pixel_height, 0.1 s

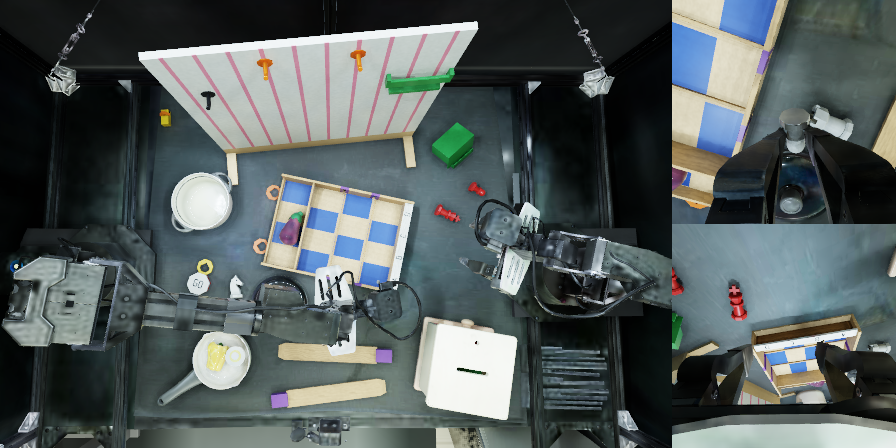R 263 723 40, -54 83 15, -37 -8 -93, 59. L 7 785 -69, 9 99 6, 18 5 -98, 12. Camera 855, 1 99 11, 100 -1 0

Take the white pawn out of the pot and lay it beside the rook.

R474244132 L347311075497500496488
